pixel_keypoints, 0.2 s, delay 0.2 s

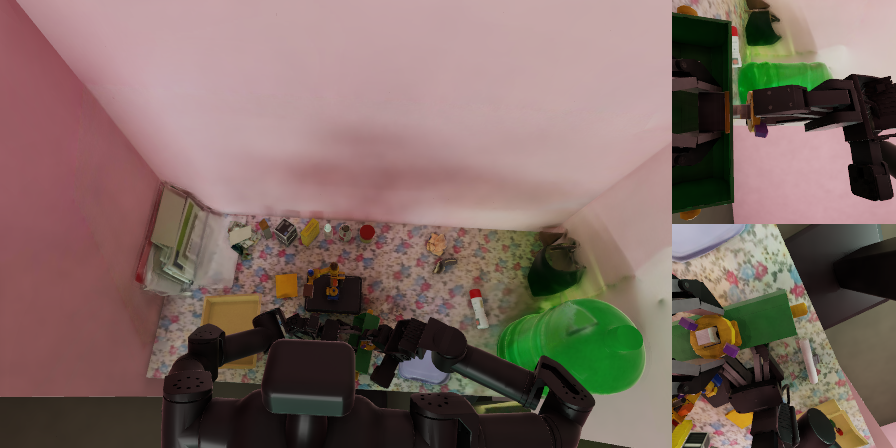R 104 349 1170, -42 28 86, -77 -61 -18, 46. L 77 366 1219, 96 22 -15, -26 89 -38, 40. Camera 1399, 1 -40 -92

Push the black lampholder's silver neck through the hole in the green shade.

R555673510535678505531673512 L488660500524680506526671494
